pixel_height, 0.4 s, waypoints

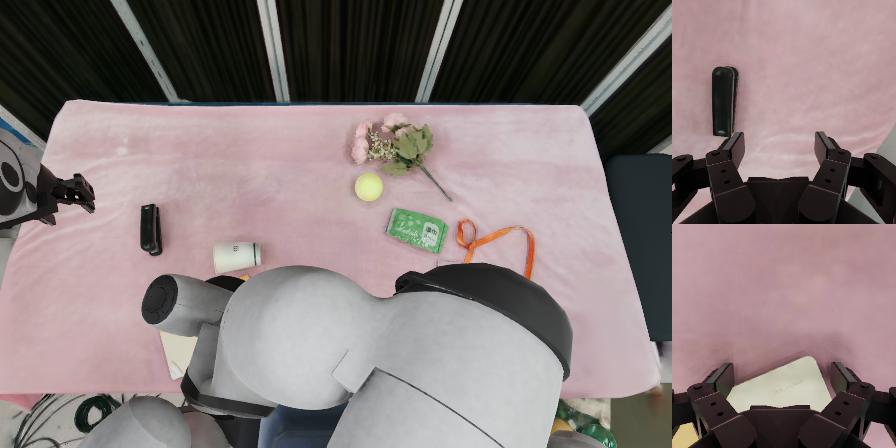R -153 859 102, 28 96 0, 2 0 -100, 85. L -505 690 292, -5 100 -1, -93 -5 -38, 62. Camera 868, 0 93 36, 100 0 0

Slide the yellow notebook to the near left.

R266321047499497504500 L069212177500500500499
